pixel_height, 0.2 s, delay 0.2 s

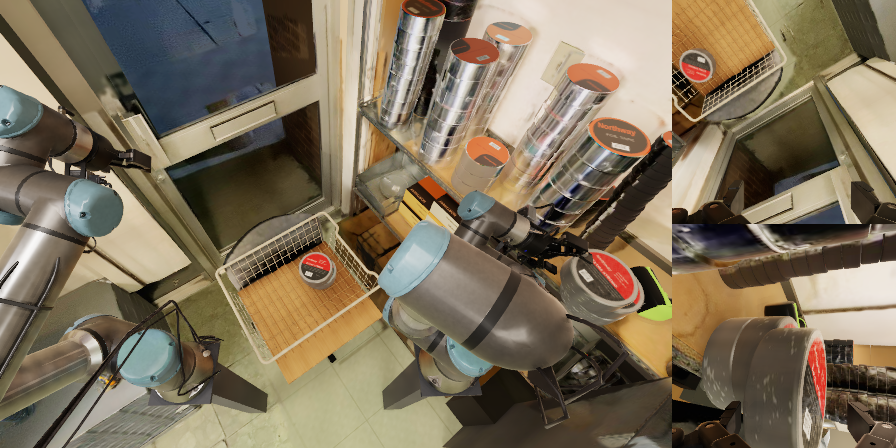R 589 742 354, 87 37 -34, 35 -93 -13, 87. L -479 584 526, -3 89 45, -100 -2 -3, 88. Camera 889, 0 84 54, 100 0 0

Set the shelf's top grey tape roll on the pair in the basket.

R568271123495500490501
